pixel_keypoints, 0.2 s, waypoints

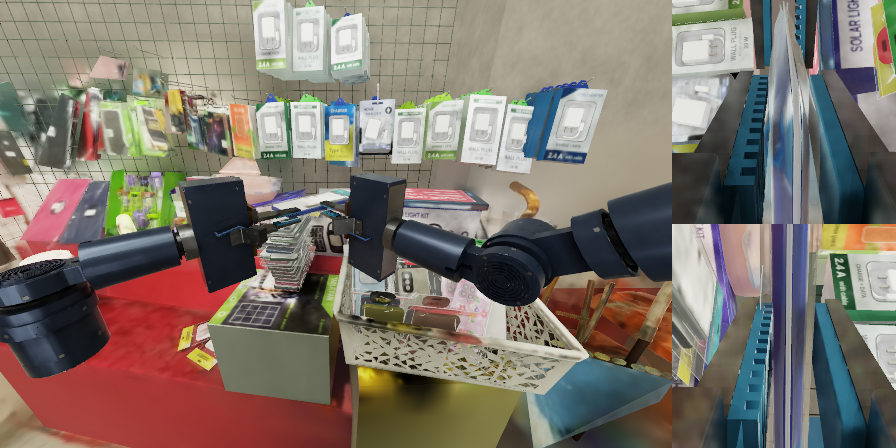R -18 -31 458, -66 -29 70, 0 -93 -38, 11. L -79 -15 418, 76 -24 60, 0 93 38, 11. Base. Camera 690, 0 -93 -38

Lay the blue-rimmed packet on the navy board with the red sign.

R536503497491484494491470503 L388515501459513515455463484 B500500500
